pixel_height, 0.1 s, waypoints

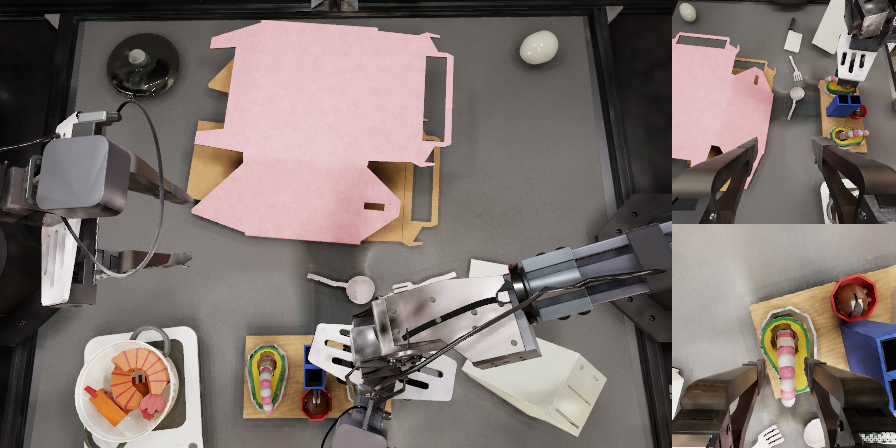R 40 619 -32, -2 98 -21, -97 3 25, 30. L -152 444 108, 65 76 2, 4 -1 -100, 47. Camera 698, -1 97 24, 100 1 0

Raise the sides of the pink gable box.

R375375099500501500499 L188229236502490502501
